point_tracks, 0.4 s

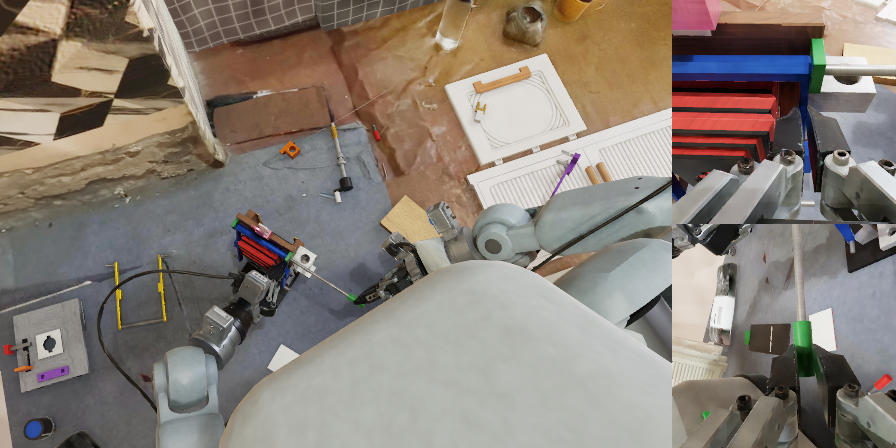R 44 142 964, -76 44 48, 36 -33 87, 12. L -102 80 1015, 46 -55 69, 85 51 -16, 5. Camera 1202, 0 -29 -96
0: (412.6, 274.7, 0.906)
1: (356.7, 303.5, 0.950)
2: (362.2, 295.7, 0.978)
10: (249.2, 304.6, 0.932)
11: (289.6, 267.6, 1.013)
12: (279.2, 261.1, 1.017)

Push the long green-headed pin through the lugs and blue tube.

0: (410.9, 273.5, 0.906)
1: (356.1, 300.8, 0.956)
2: (359.5, 295.9, 0.973)
10: (250.4, 305.4, 0.932)
11: (289.7, 267.7, 1.014)
12: (281.2, 262.4, 1.017)
